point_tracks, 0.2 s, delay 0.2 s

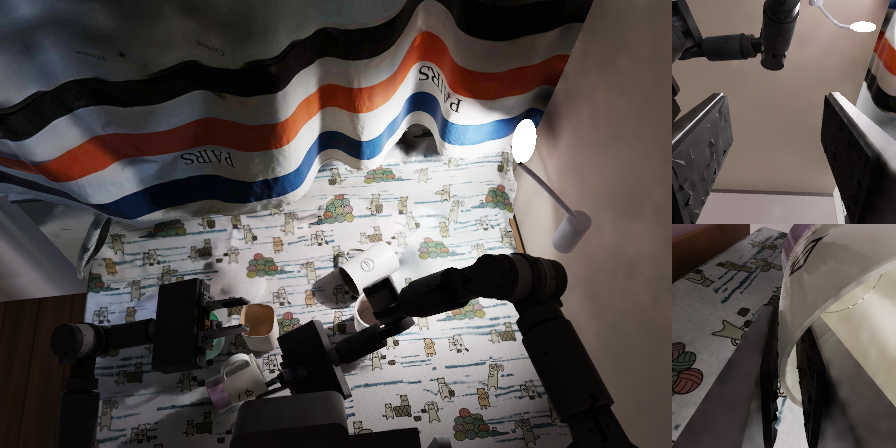R -143 325 1147, -86 46 19, -39 -86 31, 7. L -169 159 1035, 93 -21 -29, -5 -88 47, 41. Camera 1233, -2 -49 -87
0: (315.4, 366.4, 1.123)
1: (264.6, 398.8, 1.142)
2: (259.7, 385.8, 1.151)
10: (180.5, 325.8, 1.070)
11: (239.9, 298.7, 1.050)
12: (238.9, 331.8, 1.021)

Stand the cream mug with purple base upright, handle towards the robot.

0: (315.6, 366.3, 1.124)
1: (264.0, 396.7, 1.144)
2: (260.5, 386.9, 1.150)
10: (180.6, 325.7, 1.070)
11: (240.0, 298.8, 1.050)
12: (239.0, 331.8, 1.021)
